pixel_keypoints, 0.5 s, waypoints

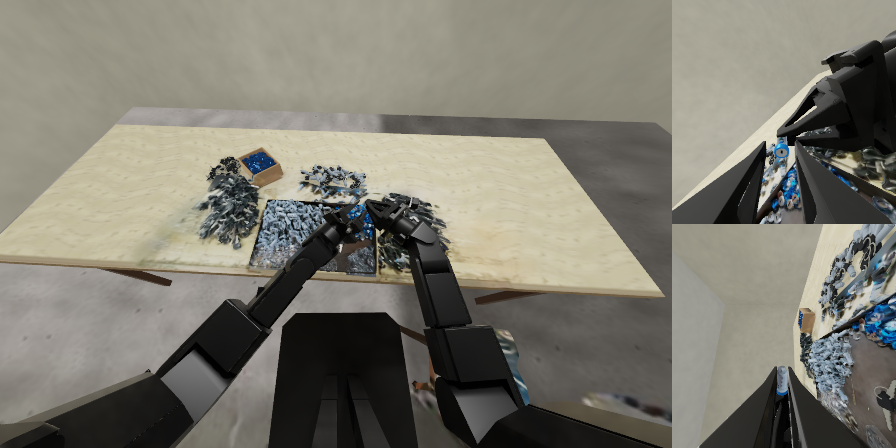R 94 -56 535, -71 -60 36, 1 51 86, 11. L 67 -44 524, 68 -64 36, 63 76 17, 31. Base. Camera 614, 0 -50 -87

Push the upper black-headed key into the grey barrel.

R569507486534463487534469472 L487534467520502503506479507
